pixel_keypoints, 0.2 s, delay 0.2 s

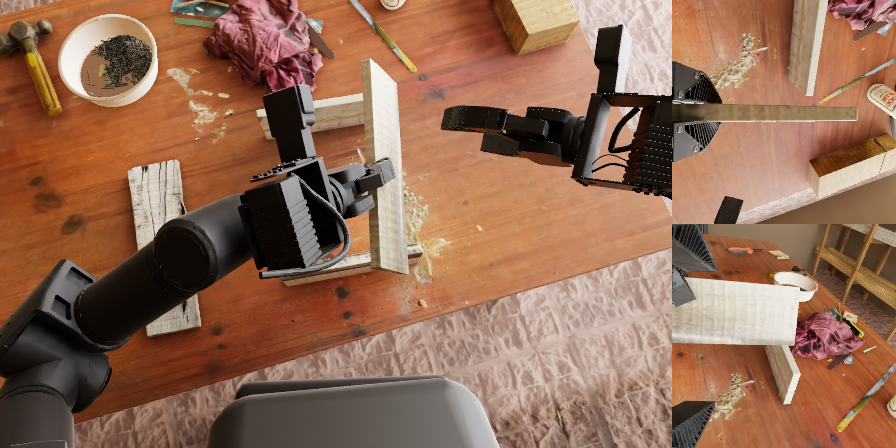R 161 -126 716, -73 -19 66, 65 13 75, 108. L 57 -75 717, 45 -30 84, 85 -14 -51, 15. Camera 868, -2 -27 -96

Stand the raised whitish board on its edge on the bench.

R750370460633338463675377467 L462446480502414503488419488
